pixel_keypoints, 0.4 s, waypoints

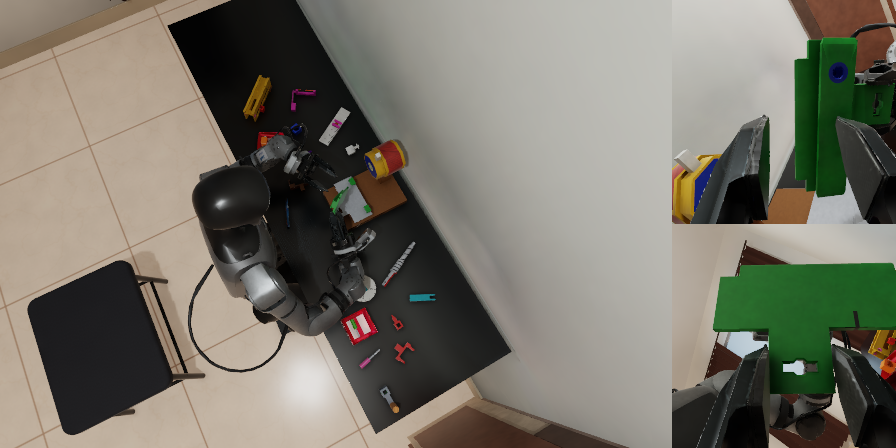R -4 -26 1137, -29 -94 -20, 18 -26 95, 36. L -18 -109 1120, 75 59 -29, -50 80 33, 40. Camera 1257, 0 -28 -96

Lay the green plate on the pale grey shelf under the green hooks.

R511541496499480503500478473 L460400500489450499498425501
